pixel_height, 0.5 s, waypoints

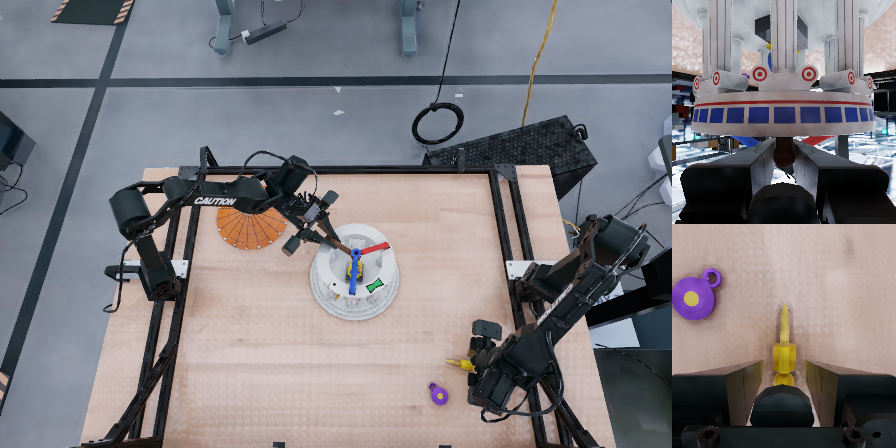R 290 1008 84, -17 98 3, 20 0 98, 35. L -26 889 347, 76 36 -54, 58 -1 81, 13. Camera 1040, -2 91 41, 100 2 0

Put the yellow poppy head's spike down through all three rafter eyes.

R467365017500500500501 L334243152500500500487
